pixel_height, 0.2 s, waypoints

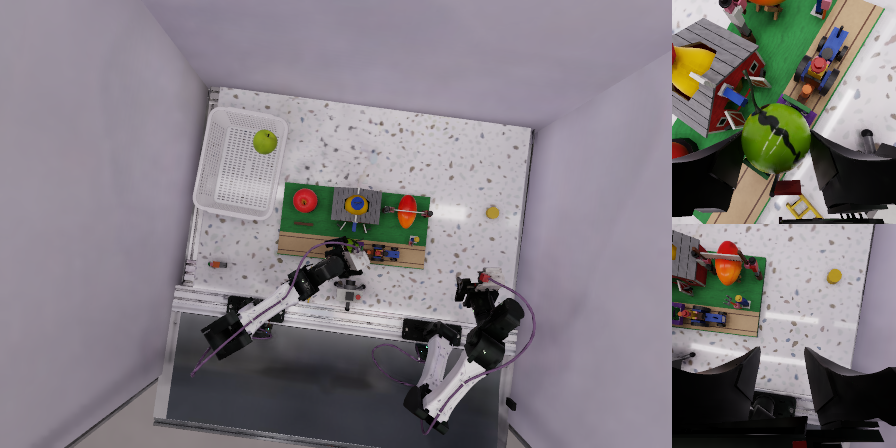R 377 1193 -116, -3 66 75, 100 1 2, 56. L 30 1341 -34, 65 63 43, 43 16 -89, 78. Camera 1429, -1 100 4, 100 1 0

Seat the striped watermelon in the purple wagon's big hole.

R470280236500500500499 L348250087500500500508
